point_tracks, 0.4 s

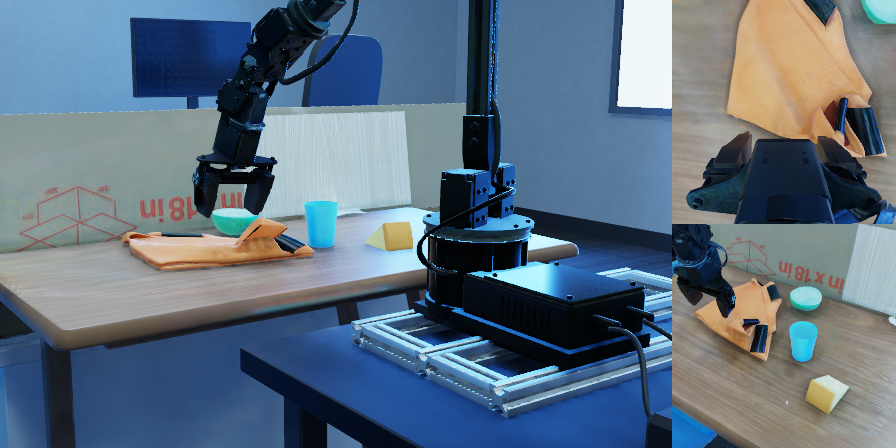R -119 -23 926, -27 90 35, 76 -3 65, 56. Camera 218, 1 -98 -18
0: (253.8, 100.5, 0.884)
1: (198.6, 203.9, 0.901)
2: (256.6, 203.1, 0.951)

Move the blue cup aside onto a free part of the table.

0: (269.0, 91.6, 0.915)
1: (224.2, 196.8, 0.929)
2: (277.3, 192.2, 0.981)
